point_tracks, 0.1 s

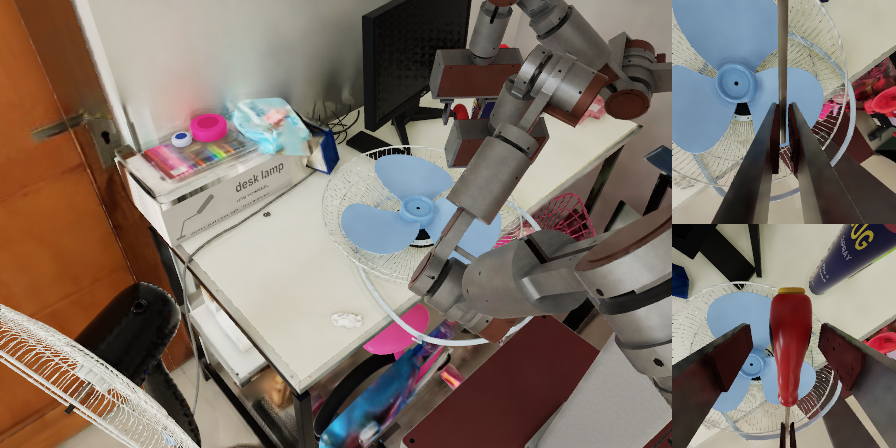R 256 -221 1077, -3 51 86, 100 -4 5, 56. L 270 -86 1001, -2 45 89, 100 -5 5, 6. Camera 816, 0 -70 -71
0: (475.4, 72.3, 0.974)
1: (442.4, 117.3, 1.074)
2: (478.6, 116.3, 1.079)
10: (495.2, 141.7, 0.894)
11: (483.4, 178.6, 1.002)
12: (470.1, 179.2, 1.001)

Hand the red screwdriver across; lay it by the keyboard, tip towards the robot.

0: (474.7, 74.3, 0.977)
1: (442.0, 118.8, 1.078)
2: (478.1, 117.8, 1.082)
10: (495.3, 141.6, 0.894)
11: (481.9, 178.7, 1.002)
12: (471.6, 179.1, 1.001)
